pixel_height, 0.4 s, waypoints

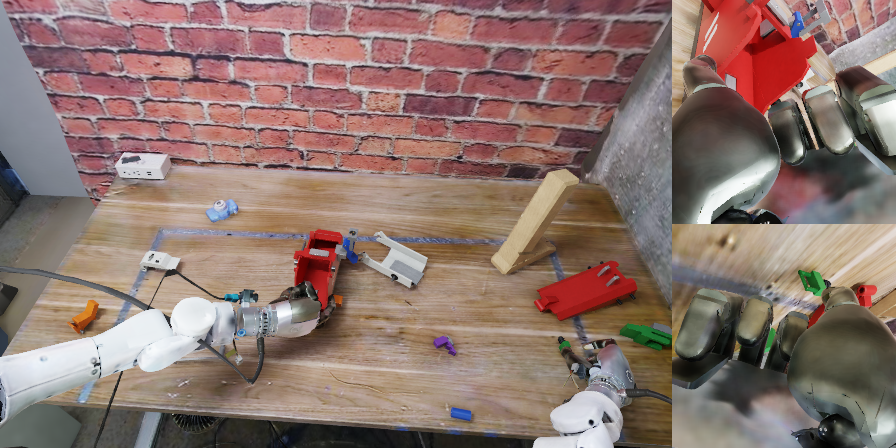R 492 828 415, -7 70 71, -99 0 -10, 28, tips 0 -142 245, 1 -179 247, 12 -136 156, 36 -137 150, 50 -146 133. L -59 809 543, 19 28 94, 98 1 -20, 74, tips -50 130 231, -50 219 227, -16 150 130, 6 152 125, 21 163 111. Camera 880, 0 74 68, 100 0 0

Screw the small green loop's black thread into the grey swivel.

R578351047500502500499r500500500 L310287079502500499457m500500500r500500500
